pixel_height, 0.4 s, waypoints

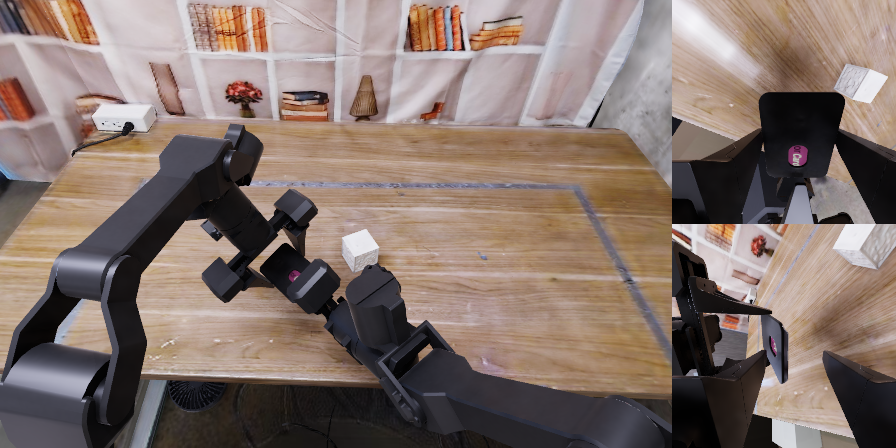R -28 521 335, -53 40 75, 51 85 -10, 51. L -80 514 379, 38 92 6, 68 -33 65, 60. Camera 644, 0 73 68, 100 0 0

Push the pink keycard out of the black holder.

R317295129520490519499 L284268130500500500460
